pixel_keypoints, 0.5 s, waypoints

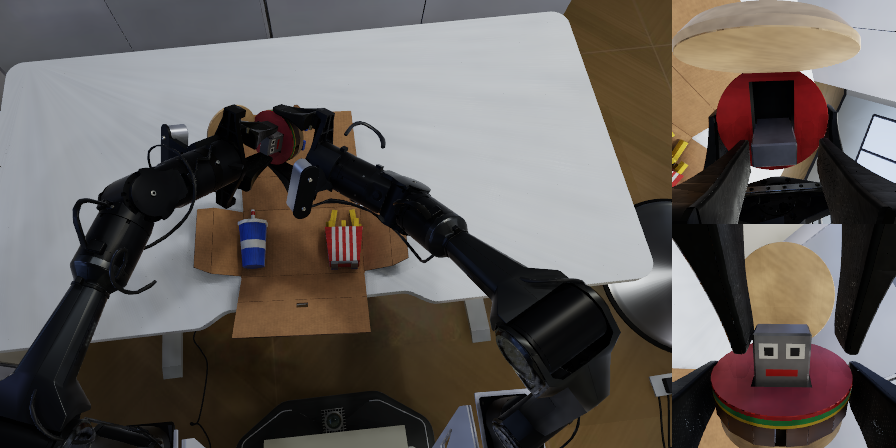R -86 -129 748, -81 -47 37, 21 -81 -55, 82. L -104 -115 710, 53 -41 74, 21 -79 -58, 44. Camera 854, -1 -36 -93

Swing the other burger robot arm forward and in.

R507423491438398474444344502 L381442467446366470438430474
